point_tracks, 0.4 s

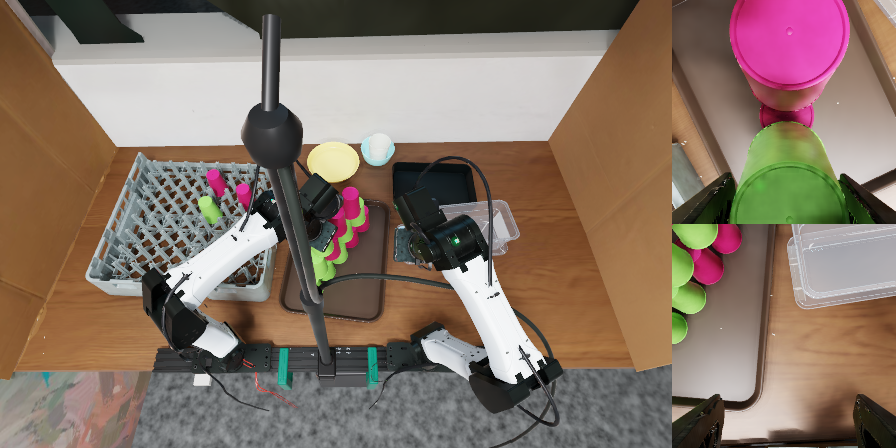R 174 50 794, 4 8 100, 100 5 -4, 60. L -37 24 880, 25 17 95, 83 46 -30, 47. Camera 1010, -2 -51 -86
0: (426.6, 245.6, 0.675)
1: (396.8, 245.8, 0.796)
2: (433.2, 247.7, 0.793)
10: (304.9, 225.9, 0.766)
11: (332.5, 240.6, 0.870)
12: (309.8, 227.6, 0.890)

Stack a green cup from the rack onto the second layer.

0: (426.6, 245.7, 0.675)
1: (396.6, 245.8, 0.796)
2: (433.4, 247.8, 0.793)
10: (304.9, 225.3, 0.764)
11: (331.2, 238.9, 0.870)
12: (311.6, 227.6, 0.887)
